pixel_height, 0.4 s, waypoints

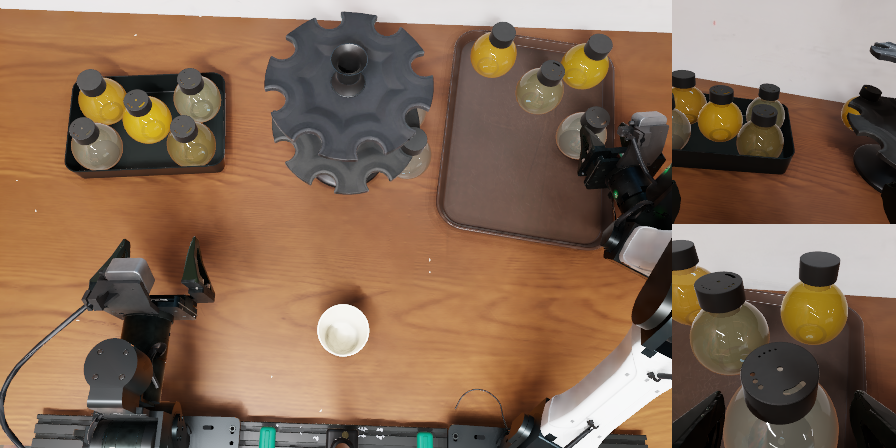R 446 804 439, -9 27 96, 100 2 9, 60. L -220 712 213, 3 8 100, 99 -16 -1, 93. Camera 905, 2 94 33, 100 -2 0

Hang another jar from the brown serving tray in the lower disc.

R600120103503499498499 L161248193
